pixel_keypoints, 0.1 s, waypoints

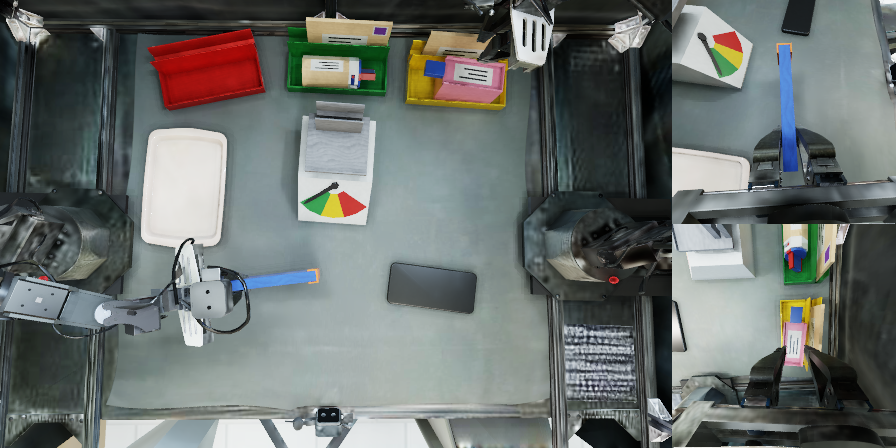R 233 -277 574, -29 6 96, 6 -99 8, 23. L -161 104 635, 63 -2 78, 12 99 -7, 17. Camera 705, 2 -7 -100

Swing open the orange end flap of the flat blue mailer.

R689210475628297481630252480 L342607500409598501408581499
